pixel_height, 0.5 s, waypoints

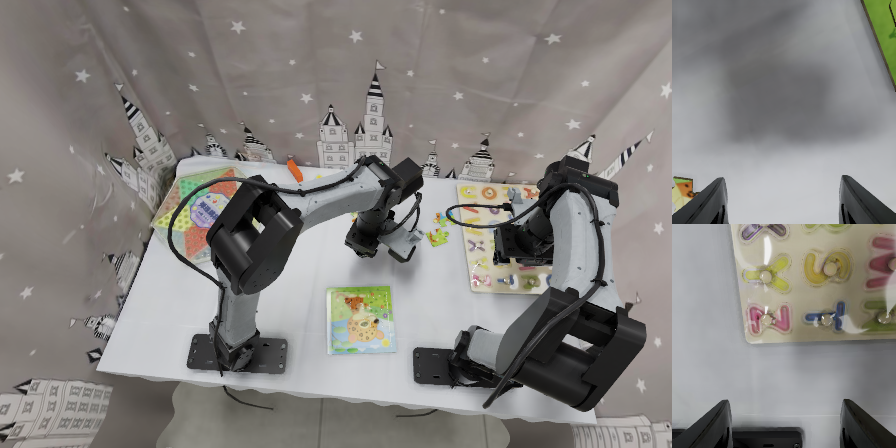R 344 692 290, 0 100 0, 100 0 -6, 54. L 70 760 358, 0 100 0, -48 0 -88, 55. Camera 827, 0 88 47, 100 0 0

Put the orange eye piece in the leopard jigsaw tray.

R511260135500500500501 L358206049498380501500
